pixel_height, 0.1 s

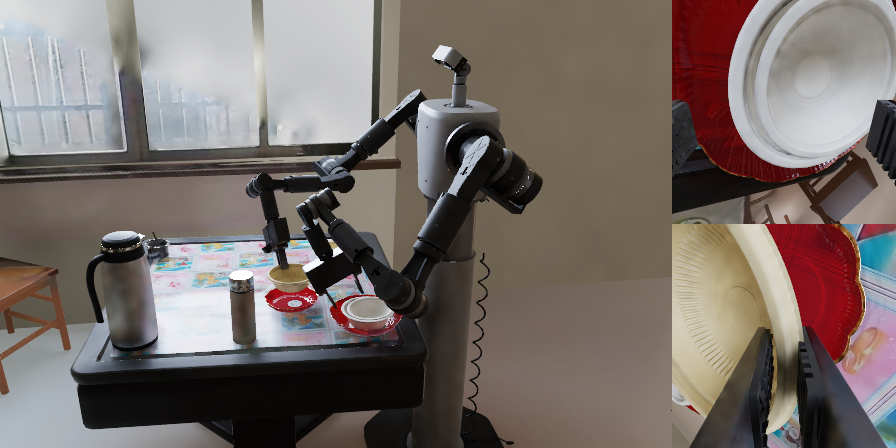R -167 771 1725, 24 84 -48, -37 54 76, 11. L 31 769 1510, 41 91 10, 87 -42 26, 80. Camera 878, 0 34 94, 100 0 0

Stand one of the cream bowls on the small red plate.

R283270093500500500496 L347296108
